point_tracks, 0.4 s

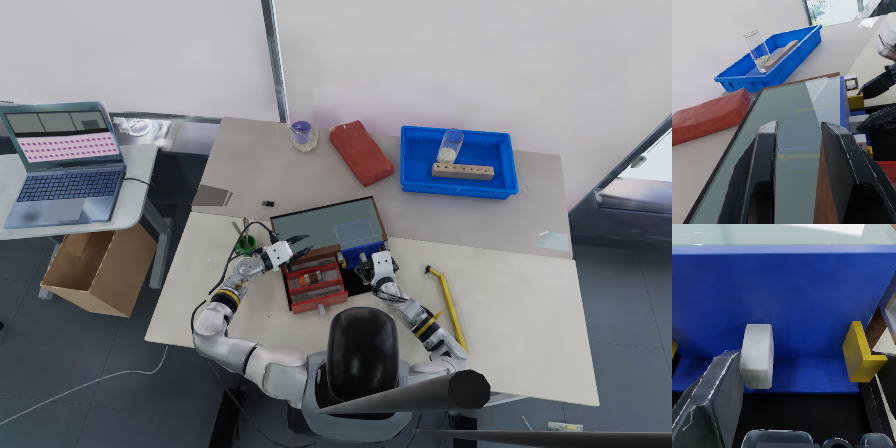R 106 99 1151, -22 -58 79, 97 -21 12, 67. L -69 47 1024, 86 -39 32, 43 90 -7, 23. Camera 1093, 1 -48 -88
0: (386.2, 287.7, 1.057)
1: (358.2, 261.9, 1.146)
2: (387.3, 255.1, 1.156)
10: (265.8, 262.2, 0.985)
11: (312.6, 249.9, 1.022)
12: (305.3, 234.7, 1.025)

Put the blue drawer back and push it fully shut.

0: (386.4, 287.0, 1.056)
1: (365.4, 259.4, 1.148)
2: (381.0, 255.8, 1.153)
10: (280.1, 260.2, 0.982)
11: (327.3, 263.2, 1.022)
12: (325.5, 245.9, 1.023)
